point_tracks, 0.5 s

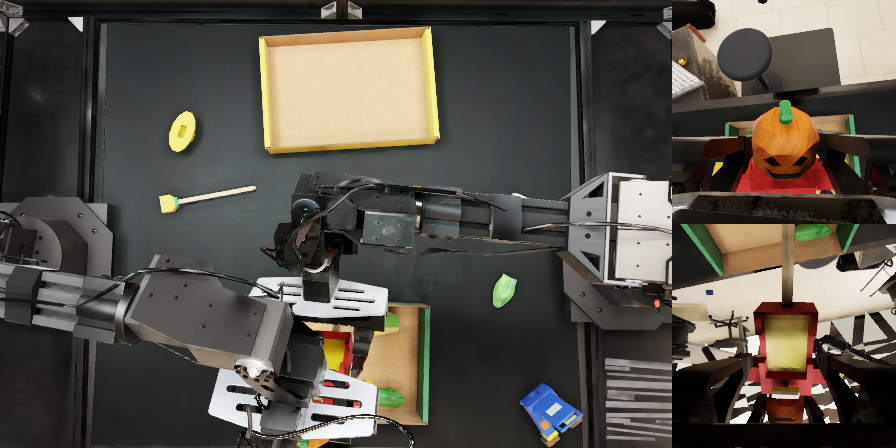R -16 171 578, 3 87 50, 98 7 -18, 64. L -25 210 529, 11 61 78, -98 -5 17, 42. Camera 847, 0 -7 -100
0: (316.8, 288.1, 0.518)
1: (287.4, 366.5, 0.585)
2: (358.1, 375.3, 0.570)
10: (292.2, 379.6, 0.435)
11: (284.2, 417.5, 0.535)
12: (341.0, 424.3, 0.524)

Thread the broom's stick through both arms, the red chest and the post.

0: (313.6, 303.0, 0.509)
1: (286.4, 382.1, 0.575)
2: (356.2, 390.2, 0.560)
10: (292.7, 378.0, 0.438)
11: (291.0, 416.5, 0.536)
12: (334.9, 421.4, 0.528)
